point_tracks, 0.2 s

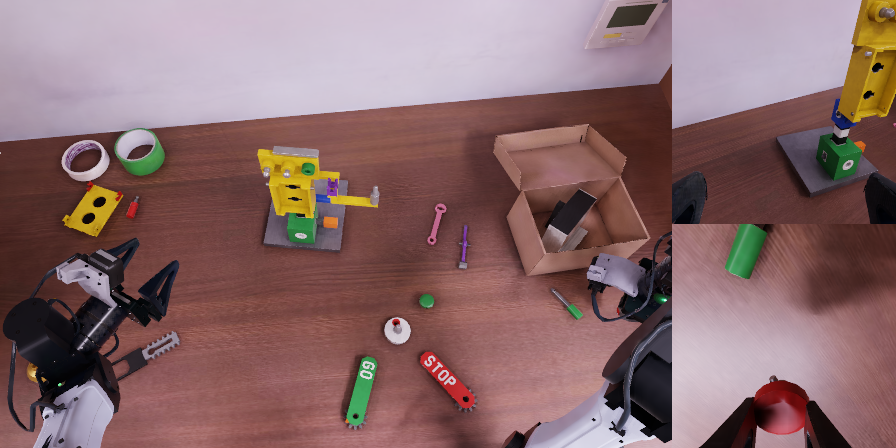R 497 146 873, 5 47 88, 51 -77 38, 25. L -277 50 776, 50 -73 46, 87 39 -31, 76. Camera 919, -2 -47 -88
0: (666.2, 284.2, 0.767)
1: (625.7, 321.1, 0.865)
2: (633.6, 299.1, 0.882)
10: (95.5, 322.5, 0.721)
11: (176.9, 270.3, 0.762)
12: (128.5, 244.1, 0.791)

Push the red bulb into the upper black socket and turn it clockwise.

0: (647.7, 248.6, 0.725)
1: (622.3, 272.0, 0.835)
2: (624.4, 260.2, 0.839)
10: (95.5, 322.6, 0.721)
11: (177.1, 270.4, 0.762)
12: (128.3, 244.0, 0.791)
